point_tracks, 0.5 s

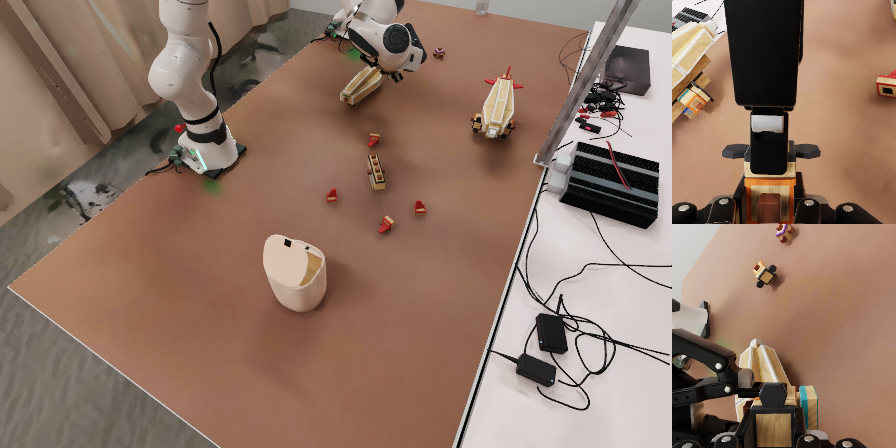R 185 -546 1276, 11 -21 97, 51 85 13, 31. L 185 -556 1307, 49 86 12, -87 47 16, 32. Camera 848, -3 -62 -78
0: (390.1, 59.9, 1.160)
1: (385.2, 61.2, 1.273)
2: (392.4, 74.4, 1.280)
10: (371.6, 37.8, 1.292)
11: (381.2, 72.7, 1.311)
12: (394.1, 64.9, 1.303)

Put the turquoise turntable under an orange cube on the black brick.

0: (390.5, 59.4, 1.157)
1: (387.6, 65.1, 1.273)
2: (390.5, 70.4, 1.275)
10: (371.9, 38.4, 1.294)
11: (385.5, 70.9, 1.311)
12: (390.4, 67.9, 1.308)
